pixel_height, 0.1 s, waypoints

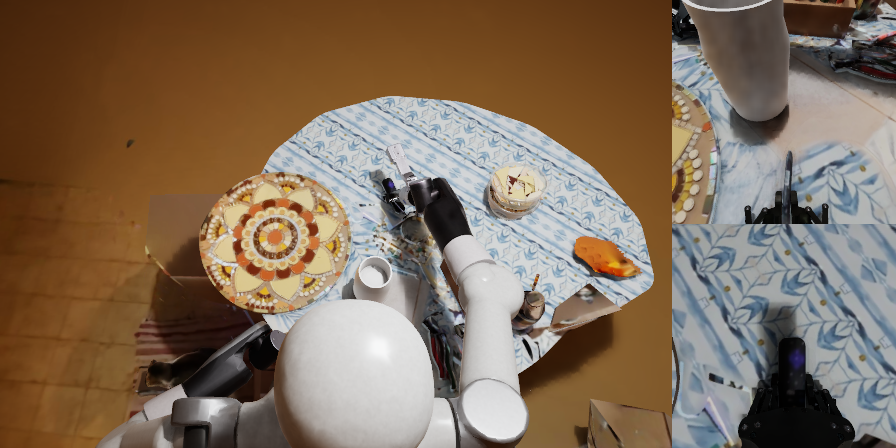R 184 1302 652, -18 87 46, 93 0 35, 33. L -13 1300 235, 53 79 31, 52 -1 -86, 11. Camera 1320, 1 92 39, 100 -1 0

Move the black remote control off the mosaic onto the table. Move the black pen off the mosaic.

R394195015500499499467 L328332016500500500489
